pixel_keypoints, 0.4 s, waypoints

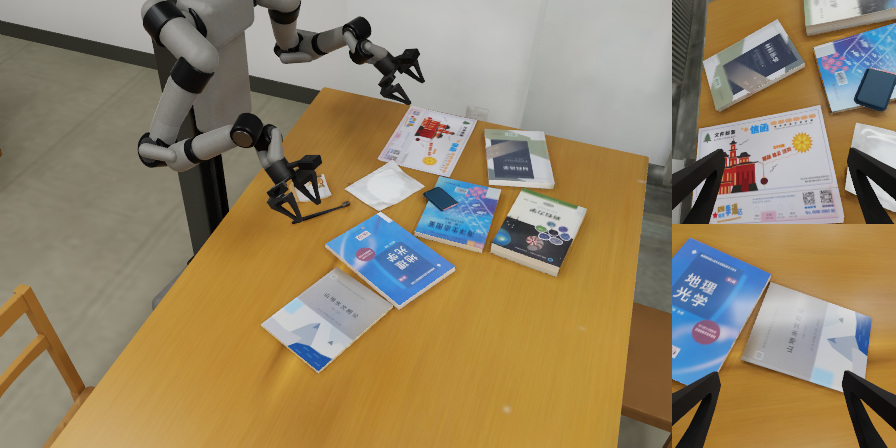R -68 -36 1659, 57 80 16, -45 47 -76, 89. L 222 -380 1993, 73 62 28, -47 76 -46, 89. Base. Camera 1325, 0 -73 -68

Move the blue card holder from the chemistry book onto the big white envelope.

R442416500482462500461494500 L548258500569321500585283500 B519495496
